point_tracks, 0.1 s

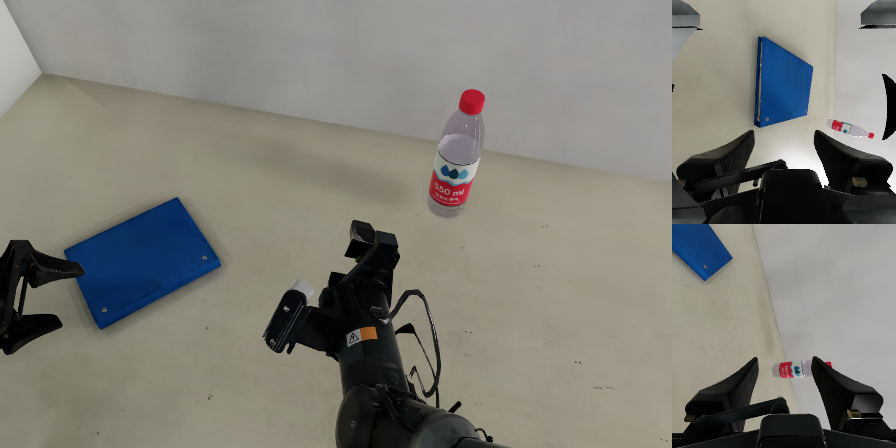R 16 37 616, -9 -59 80, 33 -78 -53, 70. L -347 90 678, 56 2 83, 49 -82 -31, 79. Camera 691, 0 -60 -80
0: (363.9, 335.3, 0.519)
1: (337.0, 284.6, 0.639)
2: (363.7, 225.8, 0.592)
10: (-49.6, 306.2, 0.578)
11: (73.4, 264.6, 0.662)
12: (47.8, 325.4, 0.693)

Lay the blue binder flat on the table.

done
